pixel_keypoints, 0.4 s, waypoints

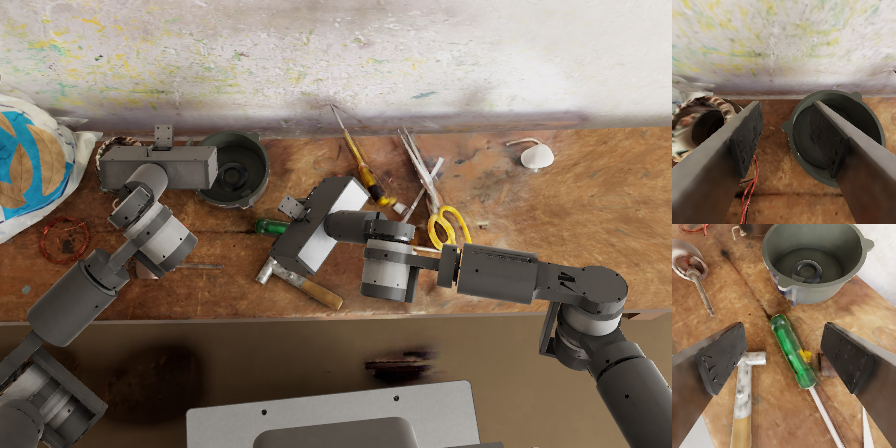R -89 -4 1183, -55 -4 84, 55 -77 32, 64. L -264 -126 1172, -1 -35 94, 100 0 1, 38. Camera 1195, 0 -33 -94

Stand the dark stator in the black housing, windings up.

R518470512449479489478418492 L326415499359386500324387500
